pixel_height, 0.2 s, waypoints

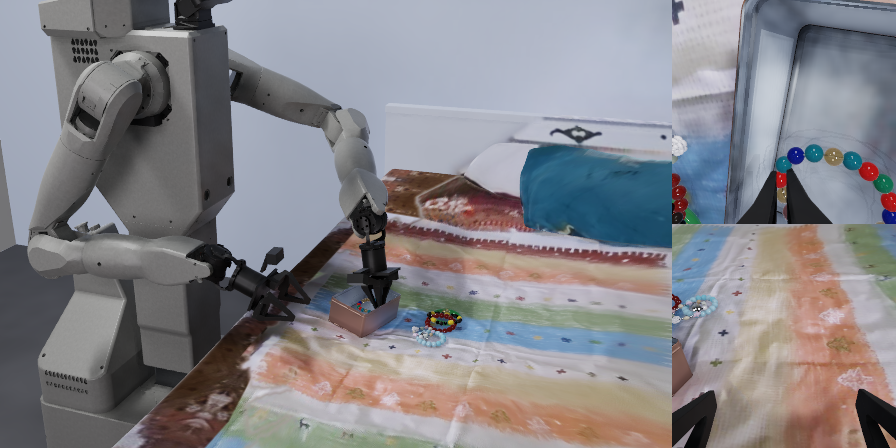R -83 751 1531, 88 36 -30, -33 1 -94, 89. L 104 832 1700, 12 97 -23, -86 21 47, 6. Camera 880, 0 34 94, 100 0 0

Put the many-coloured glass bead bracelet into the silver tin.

L376312034500501501494
